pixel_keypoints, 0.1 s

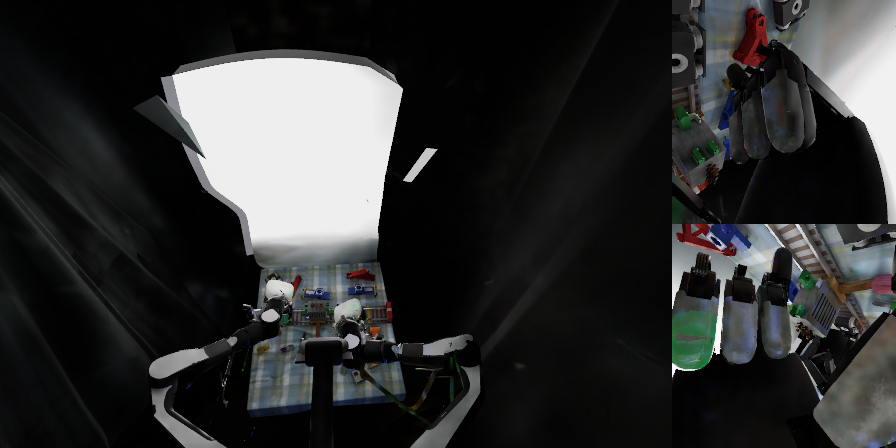R 54 362 1145, -31 64 70, 6 75 -65, 80, tips 49 130 67, 58 25 76, 27 85 -6, 44 78 -15, 57 75 -29. L -189 307 1214, 38 58 72, -2 -77 63, 67, tips 35 -119 74, 40 -29 83, 19 -77 4, 34 -75 -9, 48 -74 -22. Camera 1183, -3 -64 -77

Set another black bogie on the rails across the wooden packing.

R529641511515645508517684515t500501500i500499500 L430606500448610503447647497t500501500i500499500
